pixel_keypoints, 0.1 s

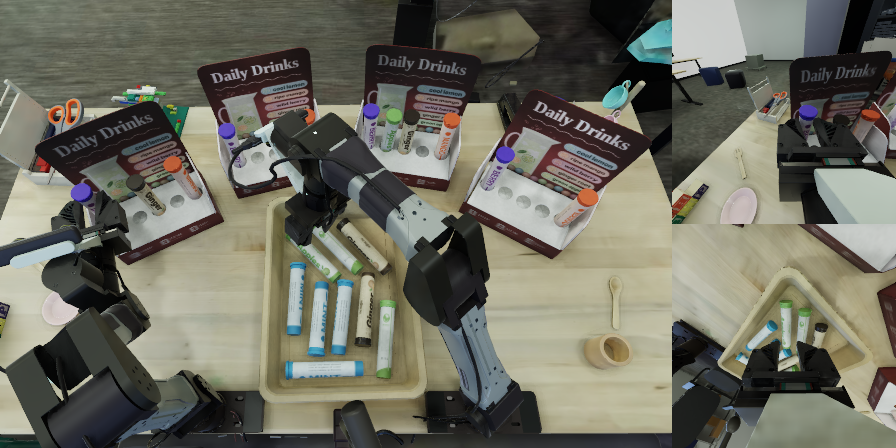R -39 20 812, -12 50 86, 72 -55 42, 35. L -454 -44 759, -37 -82 43, 93 -31 21, 27. Camera 844, -2 -43 -90

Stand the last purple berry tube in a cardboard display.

R486465500471526502490505499 L264551504264463502248472506
